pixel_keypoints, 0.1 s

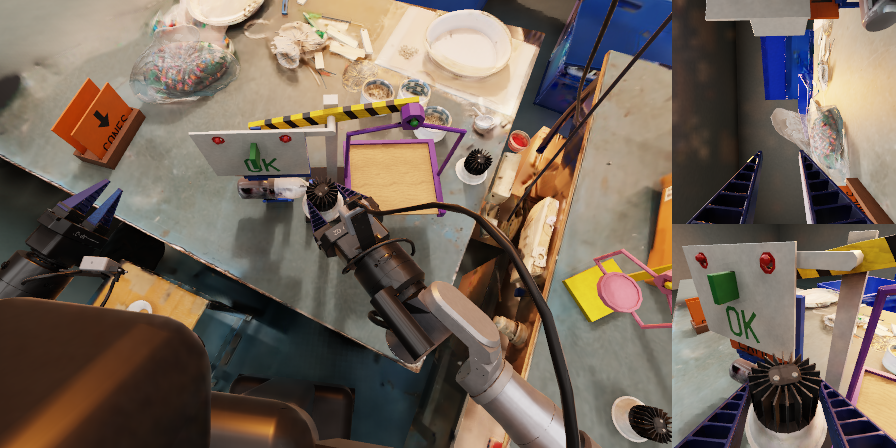R -23 -54 608, -57 -71 41, 82 -54 20, 59. L -411 -64 603, 52 -80 31, -1 35 94, 36. Camera 762, 0 -35 -94

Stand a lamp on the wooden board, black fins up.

R554521485505456495535434486 L227528500288459504267437496
